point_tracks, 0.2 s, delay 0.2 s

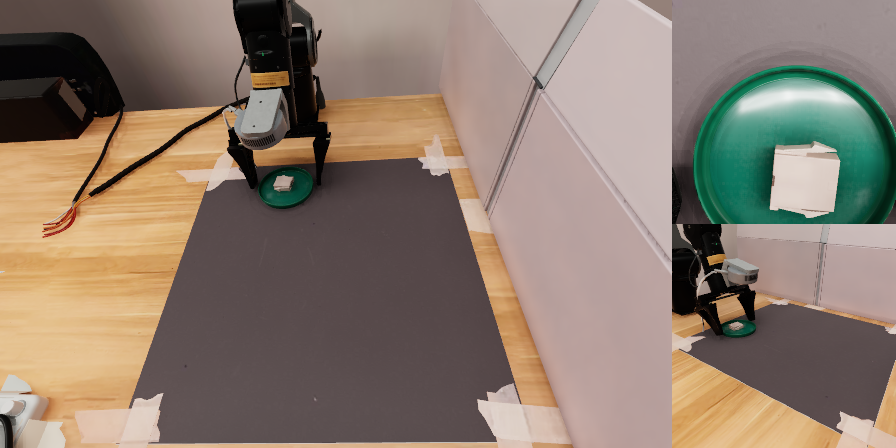R -79 -72 519, 7 89 46, -100 3 8, 99. Camera 370, -8 -62 -78
0: (273.5, 96.3, 0.464)
1: (323.2, 176.1, 0.514)
2: (248.2, 179.5, 0.524)

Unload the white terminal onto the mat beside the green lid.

0: (262.6, 92.6, 0.424)
1: (302.5, 169.9, 0.504)
2: (258.7, 171.5, 0.510)
